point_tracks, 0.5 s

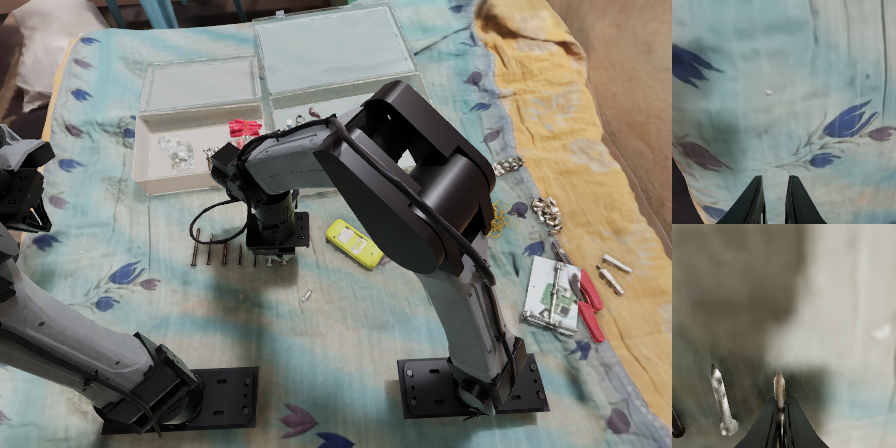R -97 56 674, -2 55 84, 100 -4 5, 5. L -445 0 544, -1 49 87, 100 -3 2, 13. Camera 629, 2 -48 -88
0: (275.8, 217.6, 0.573)
1: (276.3, 254.5, 0.673)
2: (290.2, 253.9, 0.674)
10: (-33.0, 174.9, 0.440)
11: (48.7, 223.7, 0.544)
12: (25.8, 224.4, 0.544)

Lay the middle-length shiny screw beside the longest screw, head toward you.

0: (274.7, 217.6, 0.574)
1: (277.2, 253.6, 0.675)
2: (288.1, 253.2, 0.676)
10: (-32.6, 175.1, 0.440)
11: (48.9, 223.8, 0.545)
12: (26.0, 224.5, 0.544)
